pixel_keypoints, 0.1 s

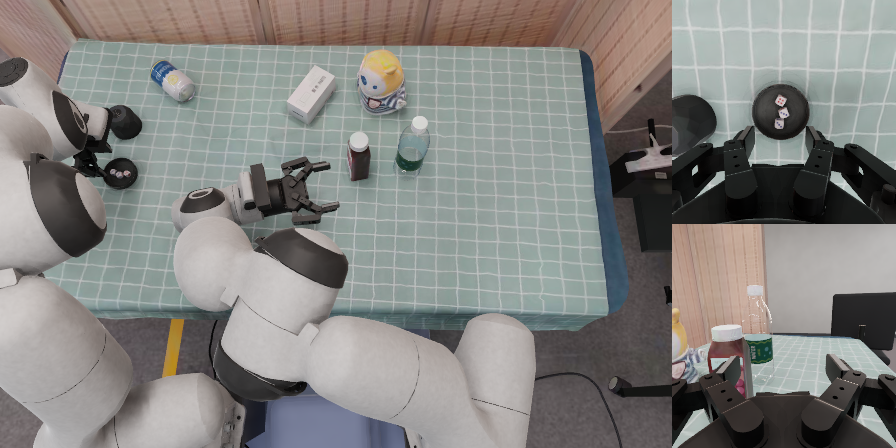R -9 -83 1016, 98 -21 5, 21 93 -31, 85. L -540 -147 1101, 2 32 95, -6 94 -32, 52. Camera 1071, -1 -32 -95

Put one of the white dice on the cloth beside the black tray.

R441460500491408501501478499 L242369514266418518272396508
